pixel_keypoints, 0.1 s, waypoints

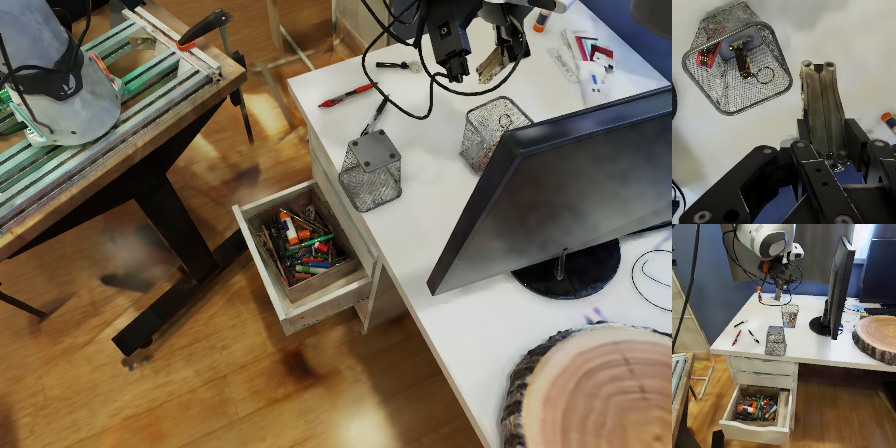R 256 -266 650, 35 15 92, -17 -96 23, 31. Camera 681, 1 -46 -89

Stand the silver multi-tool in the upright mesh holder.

R685178508684262511678246502
